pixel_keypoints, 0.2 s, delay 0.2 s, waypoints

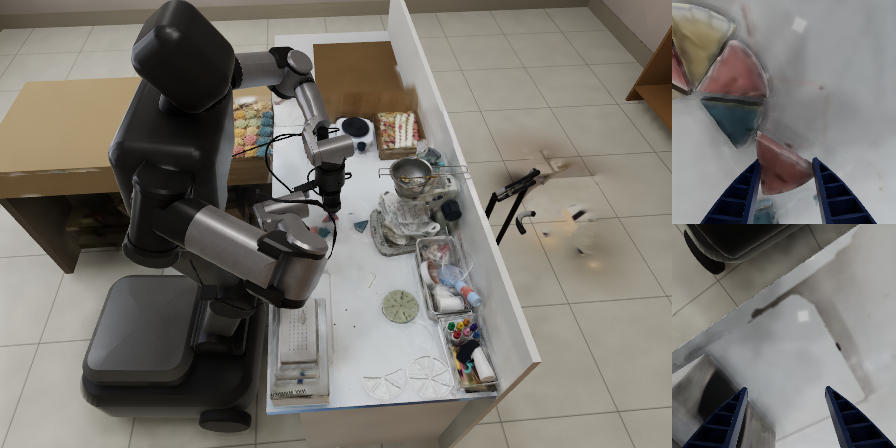R -125 149 1226, -1 61 79, 47 -69 54, 60. L -18 -33 1413, -1 61 79, -15 -78 61, 39. Camera 1142, 0 -62 -79

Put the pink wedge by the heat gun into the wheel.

R453543500448596498465561502 L498477462501505463496522468
